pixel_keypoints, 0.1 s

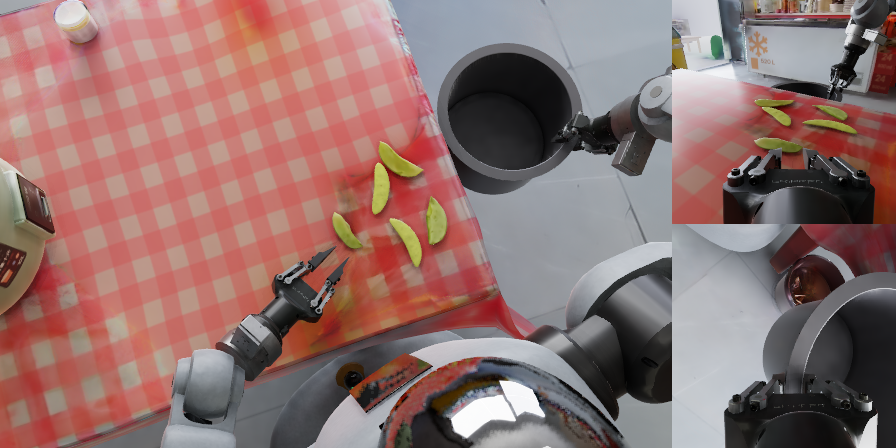R 399 -144 1414, -32 7 95, -86 -43 -26, 19. L 4 50 1250, 61 -60 51, 75 64 -14, 26. Camera 1256, 0 -22 -98

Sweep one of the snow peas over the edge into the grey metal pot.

R763365500725387498716380502 L453625501511563501492538501
